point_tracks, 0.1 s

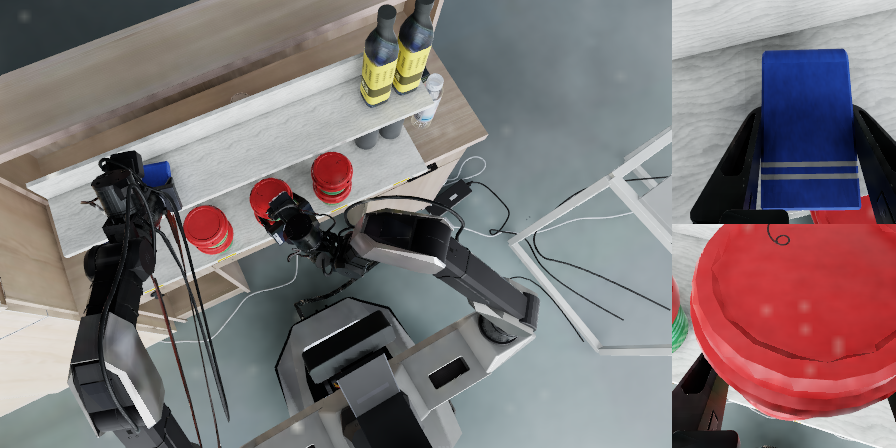R -135 -41 975, -60 -54 59, 75 -64 17, 75. L -345 -74 833, -16 -52 84, 98 -20 6, 49. Camera 1117, 0 -29 -96
0: (305.7, 235.8, 0.904)
1: (259.2, 219.2, 0.966)
2: (292.1, 192.5, 0.983)
10: (142.9, 217.2, 0.733)
11: (174.1, 181.6, 0.835)
12: (137.8, 188.8, 0.831)

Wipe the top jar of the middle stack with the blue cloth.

0: (320.2, 244.8, 0.876)
1: (271.1, 228.8, 0.934)
2: (296.2, 203.7, 0.950)
10: (143.3, 236.6, 0.693)
11: (179.1, 198.1, 0.794)
12: (150.4, 199.8, 0.793)
